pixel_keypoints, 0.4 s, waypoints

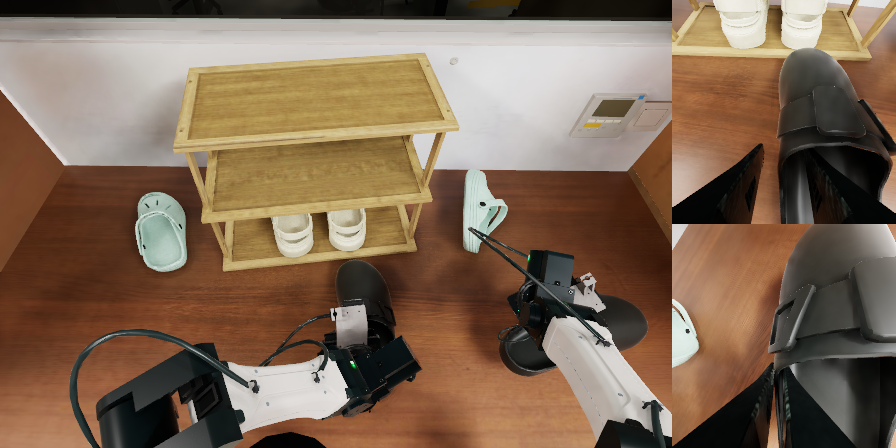R 391 174 731, 47 19 86, 39 83 -40, 9. L 22 215 747, -6 -19 98, 99 -10 4, 42. Camera 786, 0 -59 -80

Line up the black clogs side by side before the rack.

R696631465694622468700637473 L520728407531670423494675422
